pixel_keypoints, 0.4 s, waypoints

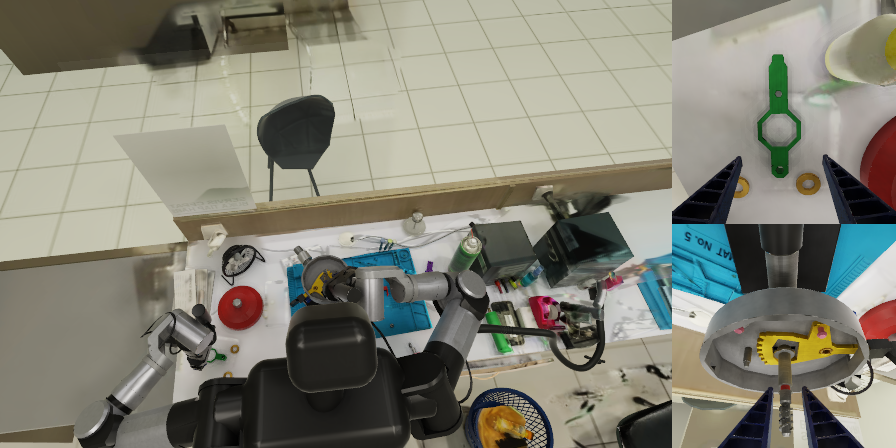R -17 169 1151, -29 8 95, -78 55 -29, 25. L -415 414 1231, -14 48 87, 16 -85 50, 69. Camera 1323, -2 -51 -86

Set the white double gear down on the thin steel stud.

R506584498501572499487589497 L367678500378669500369711500
